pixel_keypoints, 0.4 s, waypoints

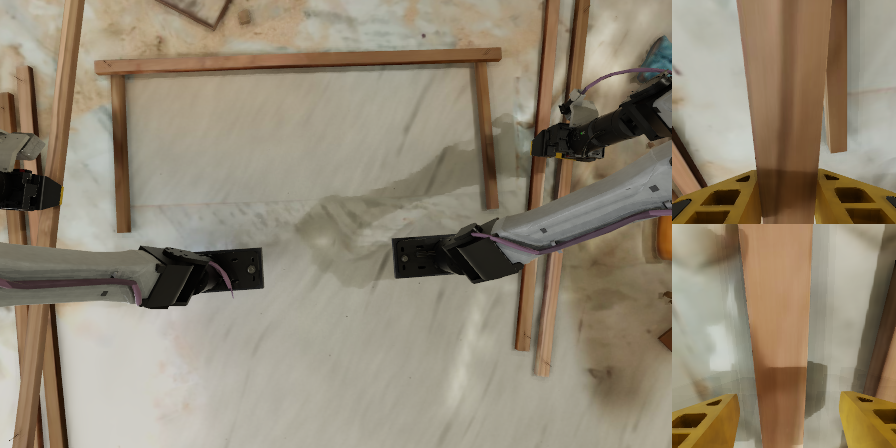R 505 -170 666, -1 3 100, 99 11 1, 52. L -543 -54 532, 0 5 100, 100 6 -1, 24. Camera 674, 3 -4 -100

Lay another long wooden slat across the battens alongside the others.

R747374540686397531718402534 L215369497282407498273400497
